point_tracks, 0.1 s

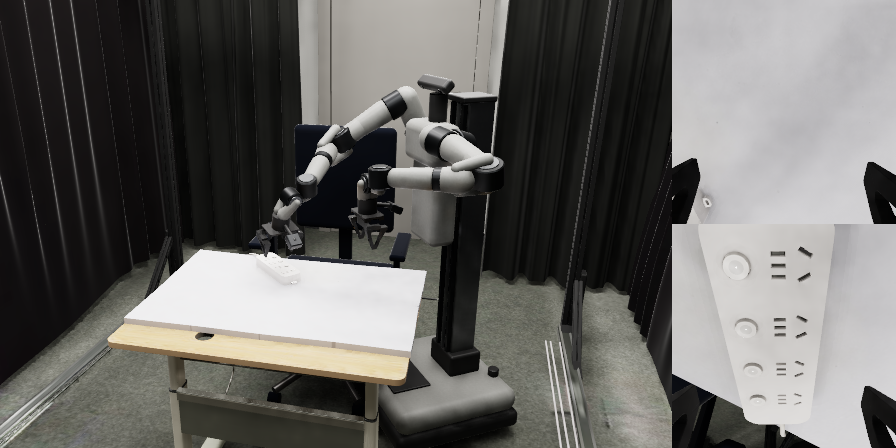R -185 86 1898, -13 85 51, -84 18 -51, 89. L 94 49 1769, 2 94 35, 37 32 -87, 89. Camera 816, 0 -94 -34
0: (281.3, 218.8, 1.836)
1: (293.4, 247.3, 1.926)
2: (262.9, 254.3, 1.870)
10: (367.5, 202.2, 1.728)
11: (375.4, 246.7, 1.722)
12: (360.0, 234.2, 1.817)

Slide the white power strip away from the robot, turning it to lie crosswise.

0: (280.0, 220.1, 1.828)
1: (292.2, 248.5, 1.918)
2: (261.7, 255.9, 1.862)
10: (367.5, 202.2, 1.728)
11: (375.4, 246.7, 1.722)
12: (360.1, 234.2, 1.817)
